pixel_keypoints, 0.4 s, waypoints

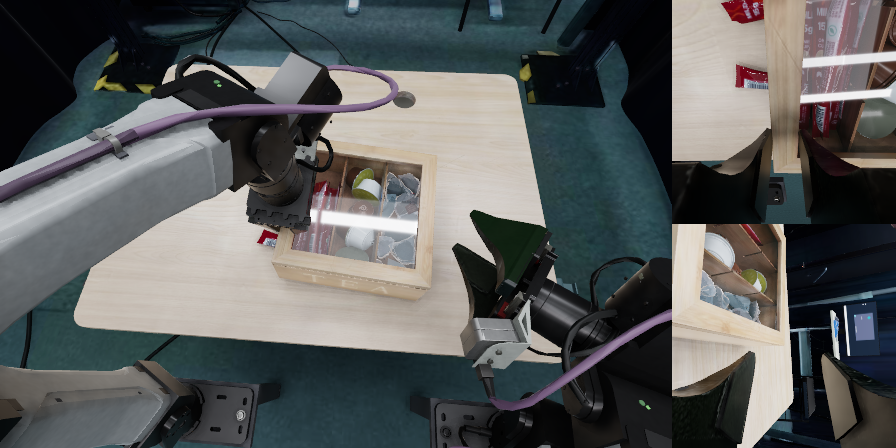R 169 19 431, -76 -50 42, 6 -70 -71, 60. L -72 -1 498, 2 15 99, 99 16 -5, 24. Camera 560, -3 -41 -91

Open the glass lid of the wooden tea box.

R723599505618547501636488510 L433383414456467416441464415
